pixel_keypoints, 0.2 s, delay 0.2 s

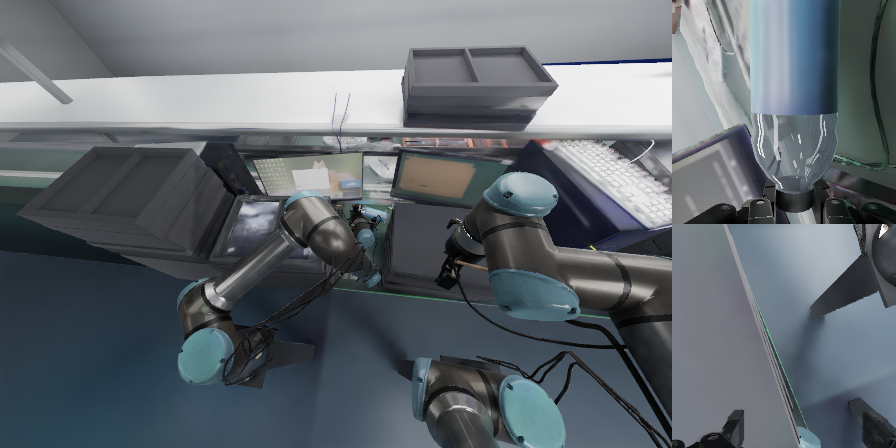R 292 119 547, 9 53 84, -49 76 -42, 88. L 95 -83 1119, -11 -49 86, -30 84 44, 30. Camera 1033, -9 -53 -85

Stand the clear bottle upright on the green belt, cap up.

R626538500612543497601589504 L522487471522465451525463460
